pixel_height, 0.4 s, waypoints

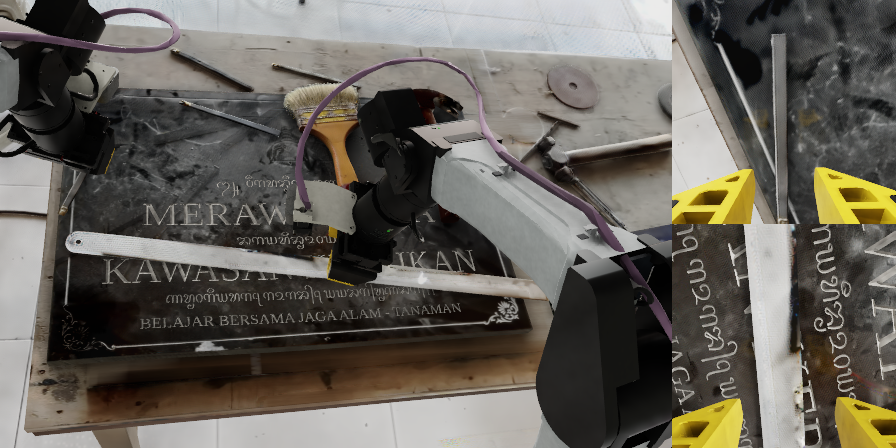R 147 655 359, -27 96 3, 4 -2 100, 47. L -178 654 451, 6 96 27, 98 -1 -20, 31. Camera 719, 19 84 51, 98 -22 0

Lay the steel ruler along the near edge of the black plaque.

R330254059497496503499 L081151065502498500499
